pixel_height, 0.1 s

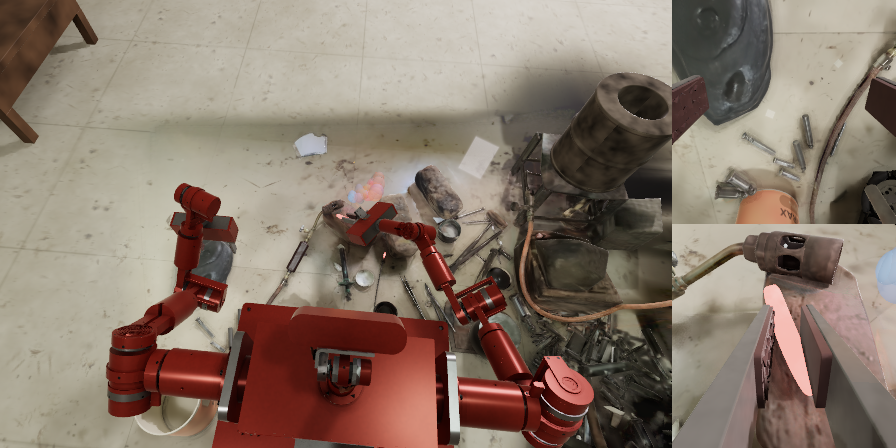R 57 1182 691, -56 64 52, 68 0 74, 14. L -346 1081 523, 2 100 1, 100 -2 -10, 94. Camera 1317, 1 87 49, 100 -1 0

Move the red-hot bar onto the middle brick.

R353217155500506499486 L218248235500500500500
